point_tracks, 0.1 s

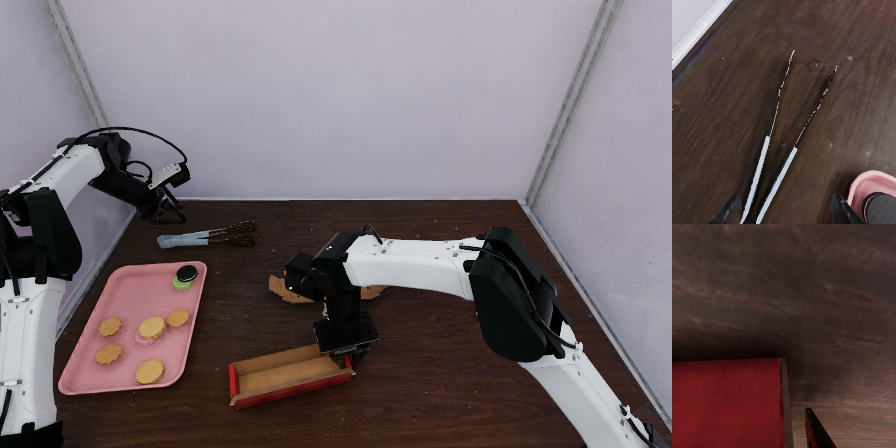R 21 256 698, 5 86 51, 97 -17 19, 22. L -370 -24 895, 60 41 69, 48 51 -72, 55. Camera 665, 0 -77 -64
0: (344.4, 315.4, 0.637)
1: (336.2, 365.7, 0.694)
2: (358.0, 360.2, 0.702)
10: (130.2, 189.8, 0.812)
11: (182.5, 221.8, 0.868)
12: (176.8, 206.1, 0.921)

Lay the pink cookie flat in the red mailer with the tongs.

0: (345.7, 302.7, 0.614)
1: (334.8, 354.8, 0.673)
2: (357.0, 349.5, 0.682)
10: (130.1, 195.3, 0.834)
11: (182.0, 225.6, 0.885)
12: (179.5, 207.4, 0.939)
